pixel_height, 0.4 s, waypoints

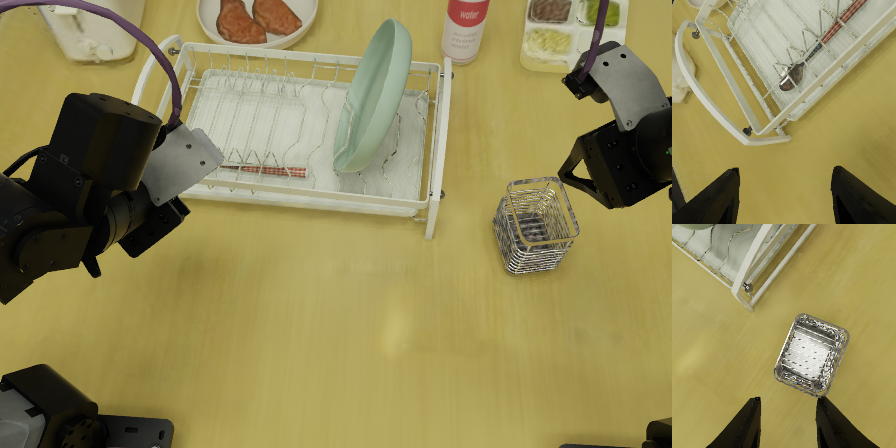R 222 475 322, -30 87 39, 87 8 49, 28. L -222 528 350, -2 73 68, 58 56 -59, 47. Camera 708, -3 87 49, 100 4 0

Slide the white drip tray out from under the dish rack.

R464181201510452513499 L221205119526542536485
